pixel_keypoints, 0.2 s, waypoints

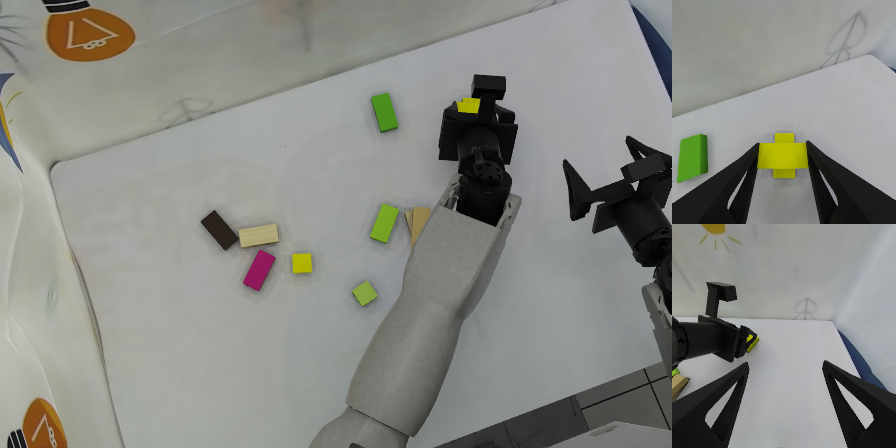R 357 -91 1138, -32 -79 52, 94 -35 5, 89. L 204 -170 1250, 6 -64 77, 100 8 -2, 54. Camera 1251, 0 -18 -98

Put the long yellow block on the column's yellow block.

R806504500727419500796380500 L645399500650330500628328499
